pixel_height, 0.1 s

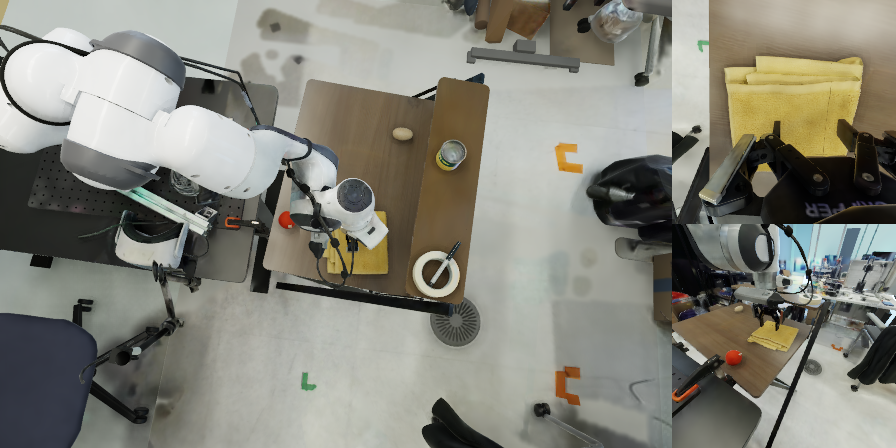R 44 1064 220, 2 100 0, -2 0 100, 71. Camera 1119, 0 98 22, 100 0 0

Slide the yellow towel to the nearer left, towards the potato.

R350232055500501502499
